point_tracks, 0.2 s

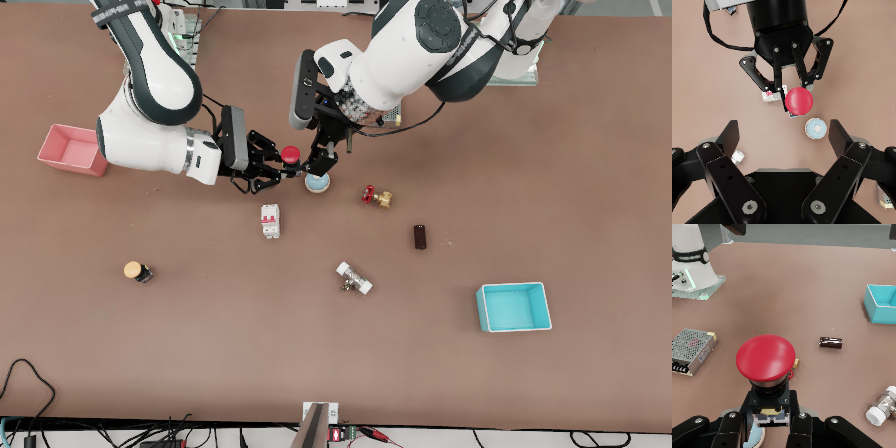R -102 -122 885, 81 5 59, 15 94 -30, 31. L -56 -141 770, -50 27 82, 6 -94 34, 88. Camera 1041, 1 -31 -95
0: (235.3, 159.1, 0.815)
1: (287.1, 156.6, 0.893)
2: (289.9, 178.2, 0.878)
10: (338.5, 117.9, 0.671)
11: (308.5, 123.9, 0.788)
12: (303.4, 174.5, 0.752)

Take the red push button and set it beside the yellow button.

0: (215.5, 162.7, 0.806)
1: (270.8, 167.1, 0.877)
2: (271.7, 175.7, 0.871)
10: (354.3, 101.6, 0.644)
11: (323.4, 108.5, 0.763)
12: (317.8, 161.2, 0.729)
